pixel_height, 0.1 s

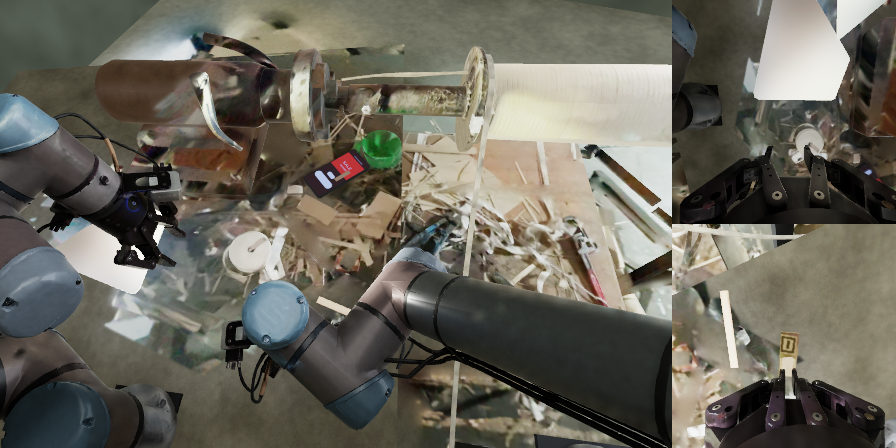R -137 711 137, -13 99 8, -47 1 -88, 13. L -330 570 278, 17 98 -3, 14 0 99, 51. Camera 759, -6 87 48, 100 7 0

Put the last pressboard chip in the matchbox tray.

R283339040500507502499 L173247189500500500499
